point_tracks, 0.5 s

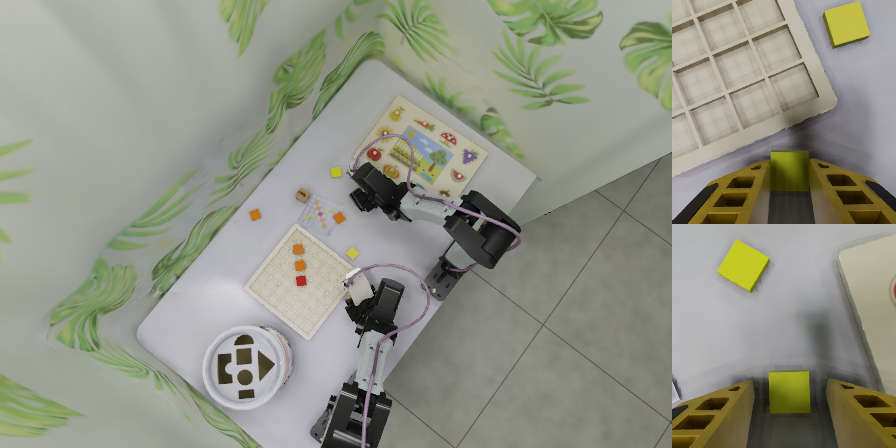R 77 -96 1378, -30 -21 93, 78 -62 11, 47. L 59 185 1326, -24 -25 94, 86 -50 9, 25. Camera 1352, 0 -18 -98
0: (381.5, 195.5, 1.266)
1: (354.9, 196.2, 1.374)
2: (374.0, 181.1, 1.381)
10: (372.9, 314.0, 1.213)
11: (366.1, 290.5, 1.327)
12: (351.3, 299.2, 1.324)

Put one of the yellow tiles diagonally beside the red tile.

0: (381.5, 195.5, 1.265)
1: (354.8, 196.0, 1.373)
2: (373.8, 180.9, 1.380)
10: (365.0, 310.6, 1.177)
11: (351.0, 290.7, 1.291)
12: (339.6, 301.9, 1.284)
